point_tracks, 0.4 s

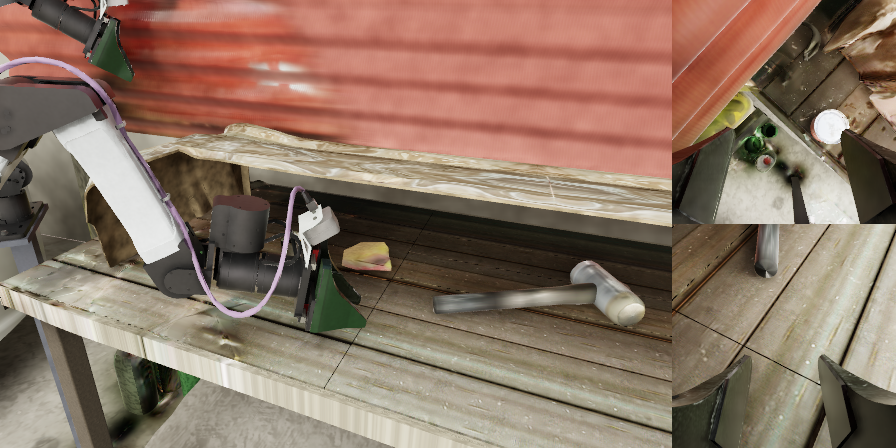R 28 118 651, 98 14 16, 9 41 -91, 54. L -460 -338 997, 79 37 49, 35 39 -85, 87. Camera 408, 0 -91 -41
0: (272.5, 296.3, 0.631)
1: (352.2, 291.9, 0.684)
2: (359.0, 321.3, 0.617)
10: (70.0, 40.6, 0.938)
11: (127.4, 74.1, 0.951)
12: (129.5, 69.2, 1.042)

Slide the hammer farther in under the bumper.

done
